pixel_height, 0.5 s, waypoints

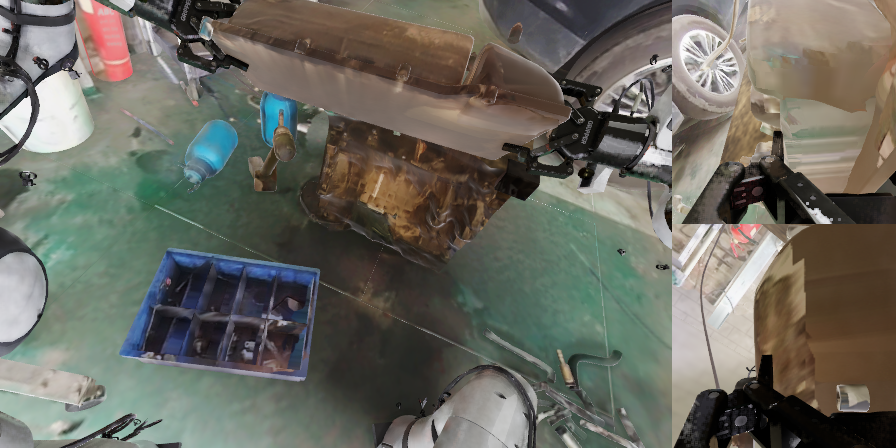R 329 288 450, -89 18 43, -24 61 -75, 85. L -104 283 563, 93 37 0, -25 60 -76, 68. Camera 920, 11 80 59, 99 -14 0

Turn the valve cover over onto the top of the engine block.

R551112611566503479467 L325048605567505477477
